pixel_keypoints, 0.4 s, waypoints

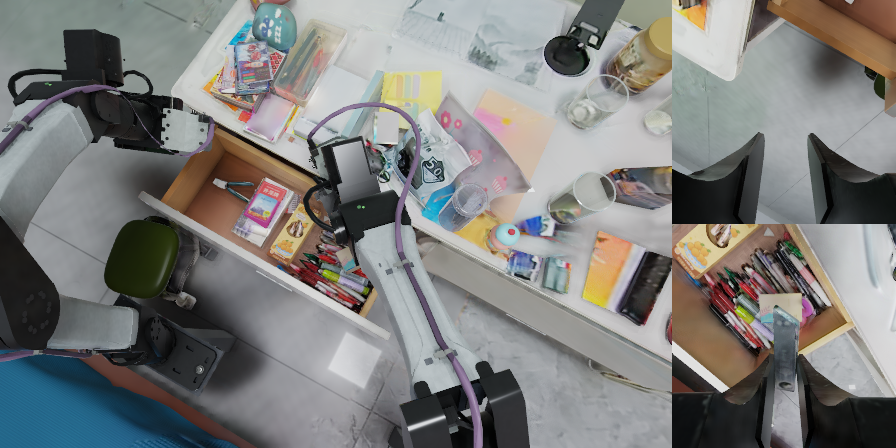R 29 -1 743, -11 -12 99, 90 -43 5, 17. L -321 -172 748, 15 -12 98, -13 98 14, 36. Camera 1028, 0 -25 -97

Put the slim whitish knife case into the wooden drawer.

R492536552481505539493499537 L270340500315379500318326499
